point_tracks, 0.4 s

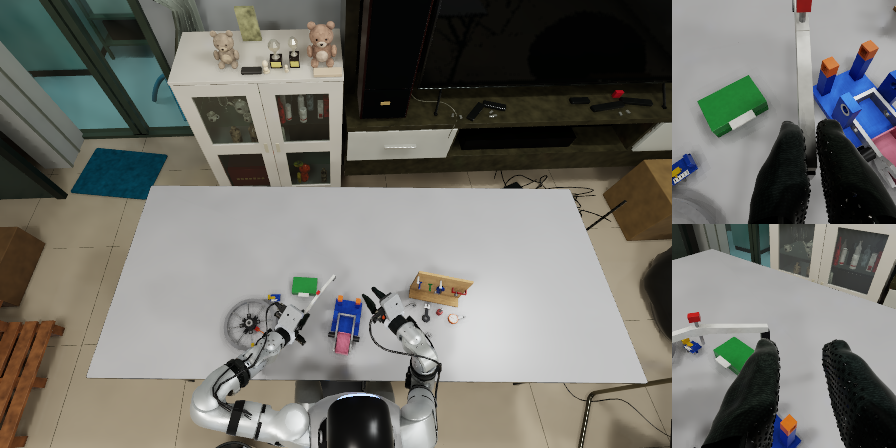R 96 196 954, -58 -58 57, 80 -51 30, 23. L -93 267 1007, 49 -34 80, 81 52 -27, 8. Camera 1169, 0 -49 -87
0: (399.5, 325.8, 0.886)
1: (364.0, 298.2, 0.947)
2: (375.9, 289.3, 0.960)
10: (279.4, 338.8, 0.910)
11: (308.3, 316.8, 1.003)
12: (300.9, 311.3, 1.010)

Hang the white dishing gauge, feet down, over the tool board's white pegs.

0: (397.6, 324.1, 0.881)
1: (361.6, 298.5, 0.947)
2: (373.3, 289.3, 0.960)
10: (295.1, 327.9, 0.903)
11: (325.3, 309.7, 0.991)
12: (320.5, 305.0, 0.998)
